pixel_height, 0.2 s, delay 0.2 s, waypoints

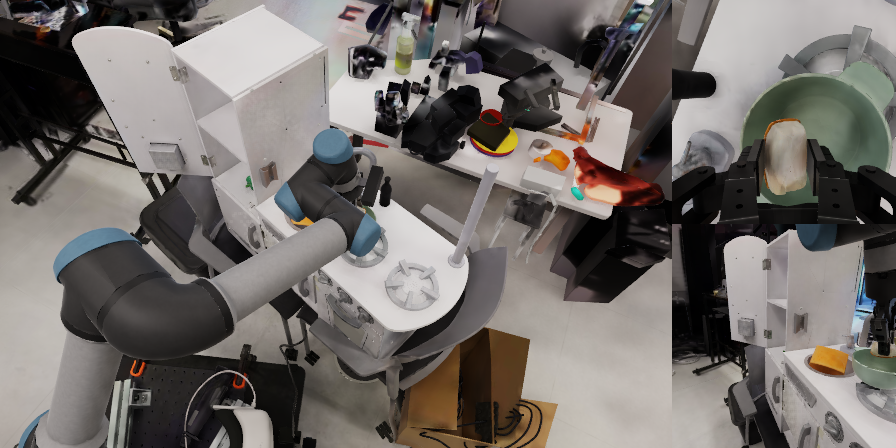R 43 926 709, 19 96 19, -30 24 -92, 28. Camera 1304, -1 81 58, 100 1 0

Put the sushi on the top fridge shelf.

R356205391502500500472
